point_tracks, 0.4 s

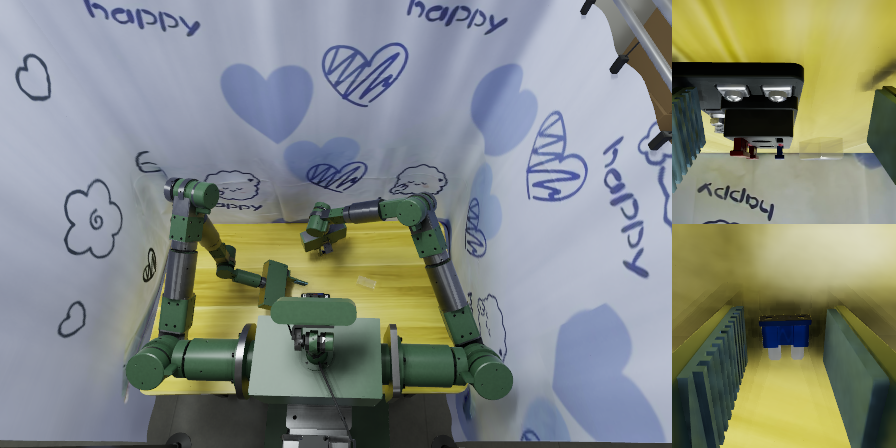R -43 96 1380, 0 50 86, -92 34 -20, 32. L -115 240 1286, 80 32 50, 3 -86 51, 66. Camera 1252, -1 -50 -86
0: (323.6, 234.5, 1.276)
1: (330.9, 247.5, 1.385)
2: (317.9, 252.5, 1.374)
10: (271.8, 285.1, 1.225)
11: (303.6, 281.8, 1.308)
12: (301.7, 305.7, 1.264)

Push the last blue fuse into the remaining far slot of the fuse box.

0: (323.4, 233.6, 1.269)
1: (330.8, 246.7, 1.378)
2: (317.8, 251.8, 1.368)
10: (271.8, 285.2, 1.225)
11: (303.6, 281.7, 1.307)
12: (301.7, 305.7, 1.264)
